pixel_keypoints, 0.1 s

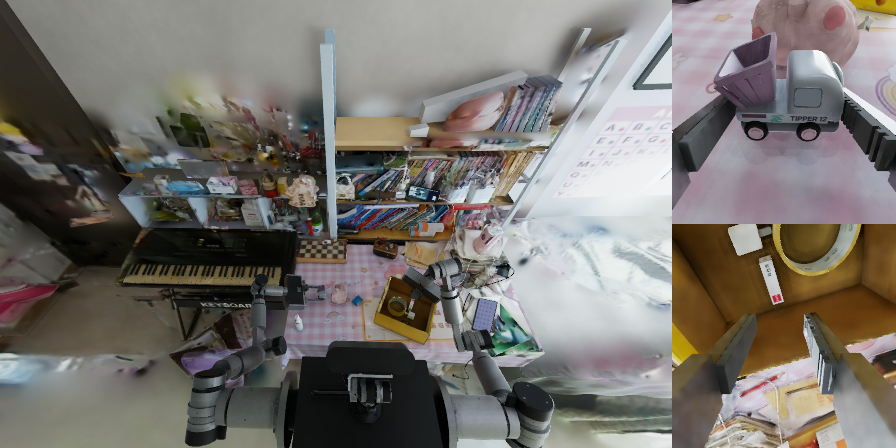R 354 309 1157, 7 48 87, -76 -54 36, 30. L -77 341 1285, 88 17 45, 19 73 -66, 58. Camera 1203, -2 -70 -72

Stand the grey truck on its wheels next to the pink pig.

R585594501585611499573598503 L461604506486612507483597498
